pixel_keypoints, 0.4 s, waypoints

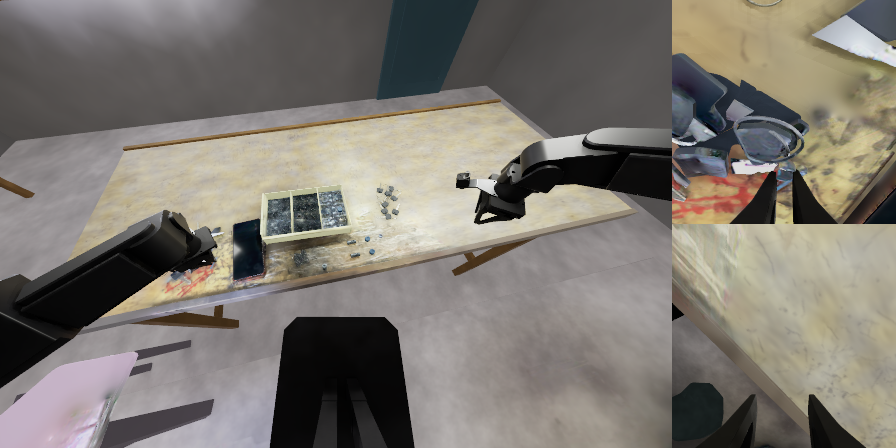R 367 -21 480, 0 51 86, 41 -78 47, 31. L -335 97 503, -1 50 87, 80 -52 31, 9. Base. Camera 497, 0 -51 -86

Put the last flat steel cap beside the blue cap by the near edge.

R683440497642501495643476502 L342530484379556481370564485 B500500500
